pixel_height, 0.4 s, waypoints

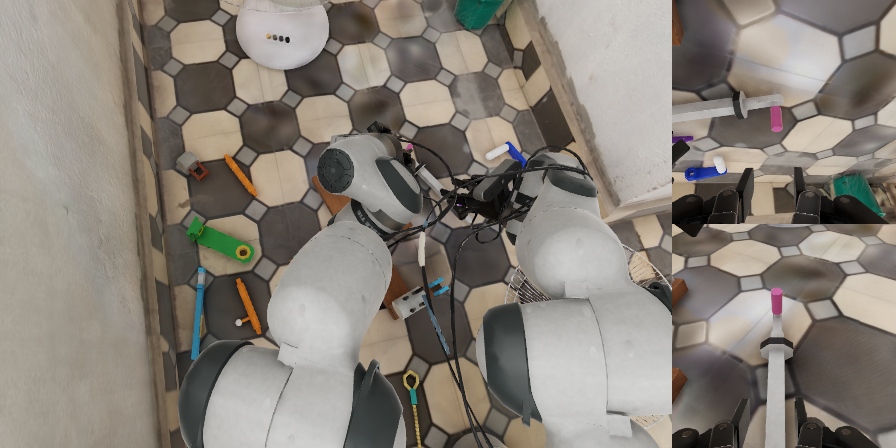R 359 939 392, -52 66 55, 72 0 69, 40. L 218 839 448, 49 71 51, -60 -15 78, 35. Camera 1003, 8 95 30, 100 -8 0

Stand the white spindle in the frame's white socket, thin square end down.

R450188064500500500500 L397156101493488493501
